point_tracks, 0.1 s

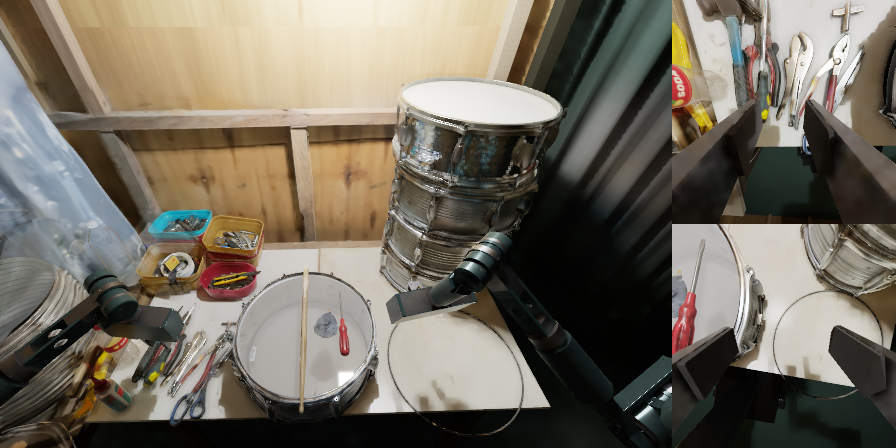R 176 209 679, -8 46 88, 97 -15 17, 78. L -440 293 726, -8 67 74, 99 10 2, 33. Base. Camera 834, 0 -78 -63
0: (430.3, 301.6, 0.573)
1: (391.5, 317.5, 0.671)
2: (430.7, 309.2, 0.688)
10: (139.7, 321.3, 0.638)
11: (170.5, 342.5, 0.727)
12: (149.2, 340.5, 0.726)
base: (0.000, 0.000, 0.000)

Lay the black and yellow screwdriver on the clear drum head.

0: (430.3, 301.6, 0.573)
1: (391.4, 317.5, 0.671)
2: (430.7, 309.1, 0.688)
10: (135.5, 336.4, 0.653)
11: (162.8, 359.3, 0.736)
12: (141.9, 355.6, 0.736)
